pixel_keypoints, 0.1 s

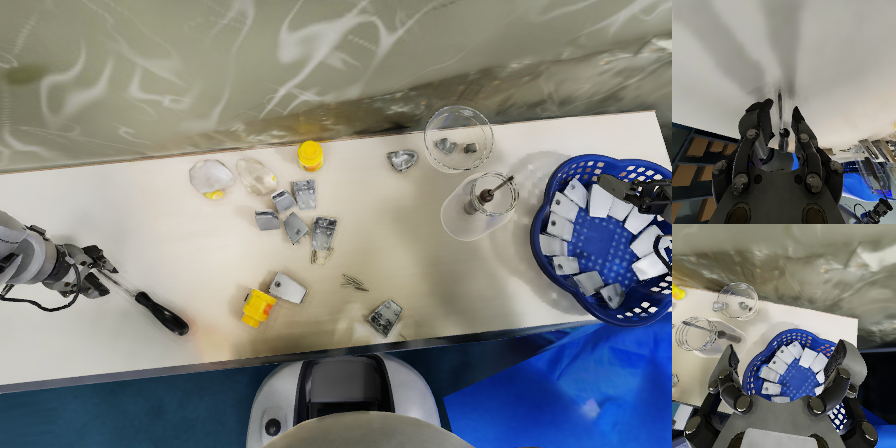R 447 -89 603, -23 -63 74, 96 -29 5, 121. L -436 99 771, 18 29 94, 54 -83 15, 23. Camera 797, 0 -22 -97

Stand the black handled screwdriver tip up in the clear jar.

R865485500 L222557517275571512269584516
